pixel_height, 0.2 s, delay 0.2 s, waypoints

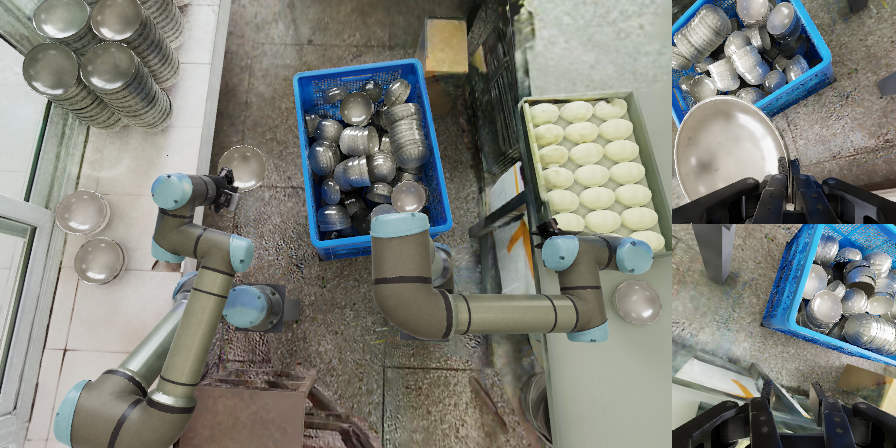R 556 1096 210, -14 94 31, -39 -34 85, 37. L -324 1043 348, 13 94 32, -36 35 -87, 4. Camera 1343, -2 97 23, 100 2 0

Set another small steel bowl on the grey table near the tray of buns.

R503214279500451500499 L279183291500556500496
